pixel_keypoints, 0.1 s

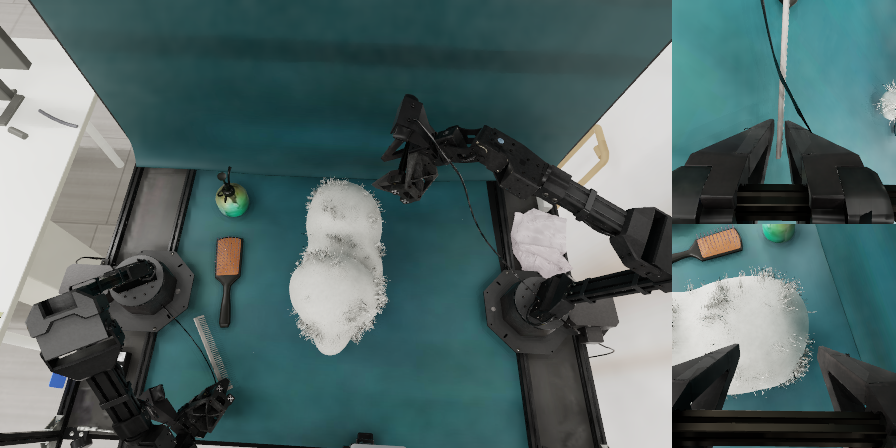R 88 -104 778, -69 10 72, 30 -86 41, 56. L -251 354 893, 26 -40 88, 66 -59 -47, 3. Camera 1010, 2 -43 -90

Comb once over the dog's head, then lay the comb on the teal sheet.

R598400500539446499550395502 L356805499389733501385737497
